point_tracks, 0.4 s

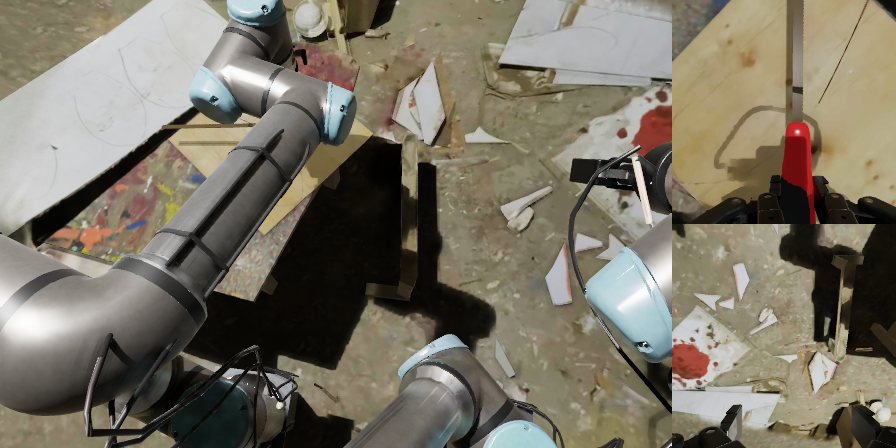R 357 -65 598, 12 -15 98, -99 -9 11, 88. L -89 -198 930, 7 33 94, 3 -94 33, 30. Camera 1333, -7 -33 -94
0: (673.9, 178.0, 0.480)
1: (663.8, 176.3, 0.592)
2: (574.1, 169.5, 0.603)
10: (279.6, 86.2, 0.817)
11: (291.4, 112.3, 0.938)
12: (289.9, 134.3, 0.922)

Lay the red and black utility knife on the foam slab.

10: (251.0, 44.9, 0.849)
11: (264.9, 82.6, 0.964)
12: (264.1, 91.0, 0.957)
